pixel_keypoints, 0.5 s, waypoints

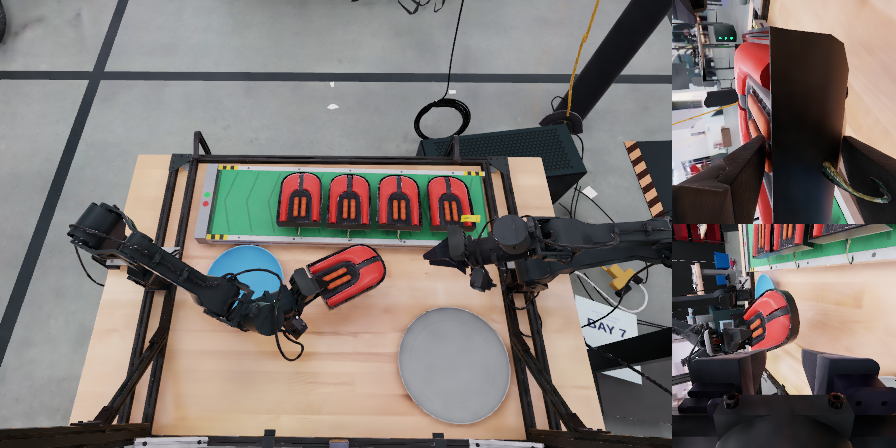R 206 74 878, -86 19 47, 50 36 78, 36. L -35 143 911, 81 -22 55, -36 55 75, 40. Camera 1034, 0 -41 -91

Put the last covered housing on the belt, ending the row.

R652538500590544497599558503 L432616496476587484479581517
